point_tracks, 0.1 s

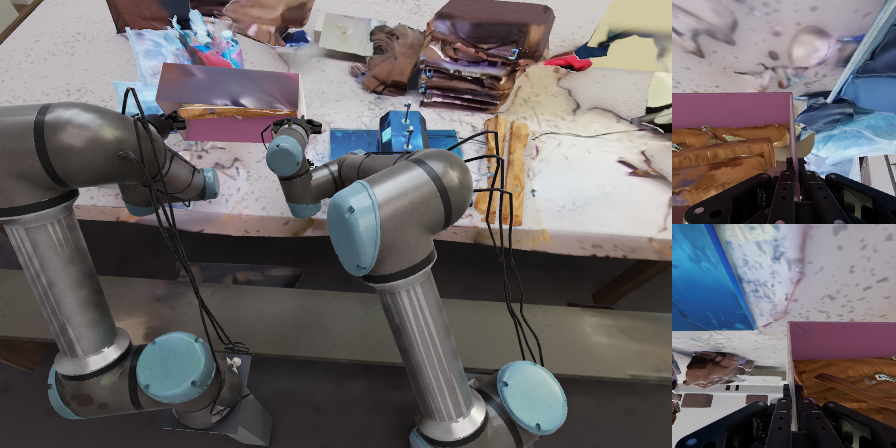R -98 -287 1108, 4 -49 87, -100 -4 2, 6. L -454 -302 1113, 4 -51 86, -100 -4 2, 6. Camera 1158, 1 -55 -84
0: (295.2, 132.6, 1.004)
1: (305.4, 120.2, 1.108)
2: (296.0, 119.9, 1.109)
10: (154.0, 128.8, 1.010)
11: (168.0, 115.2, 1.113)
12: (177.1, 115.5, 1.112)

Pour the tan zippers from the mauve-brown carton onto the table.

0: (295.5, 141.5, 1.017)
1: (304.7, 121.4, 1.110)
2: (297.4, 121.1, 1.110)
10: (155.8, 138.0, 1.024)
11: (169.0, 116.7, 1.115)
12: (176.1, 117.0, 1.115)
